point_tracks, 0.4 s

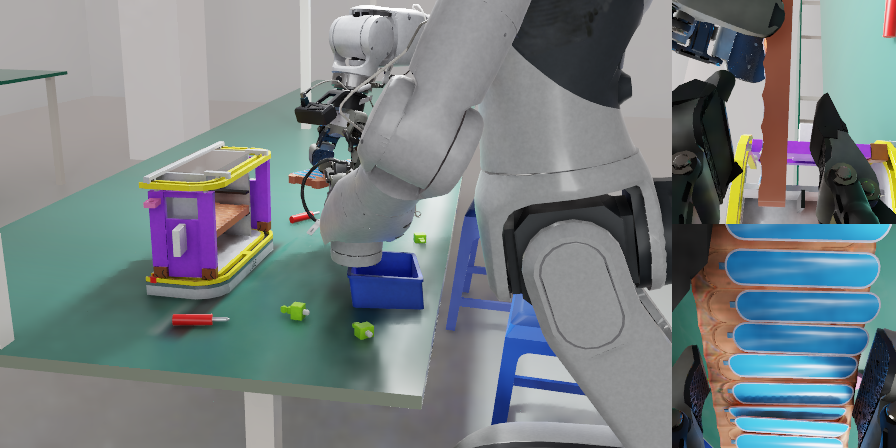R 1 -98 1392, -18 98 8, -76 -19 62, 80. L -3 -76 1334, -13 -33 93, 0 94 34, 37. Camera 452, 0 -96 -29
0: (348.4, 105.7, 1.382)
1: (357.8, 174.8, 1.361)
2: (316.3, 166.7, 1.423)
10: (344.2, 202.0, 1.222)
11: (334.5, 196.4, 1.344)
12: (334.6, 165.2, 1.324)

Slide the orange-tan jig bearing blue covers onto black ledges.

0: (348.5, 105.7, 1.382)
1: (349.1, 173.1, 1.374)
2: (324.4, 168.3, 1.410)
10: (341.0, 200.0, 1.230)
11: (331.2, 184.7, 1.345)
12: (331.1, 173.9, 1.338)
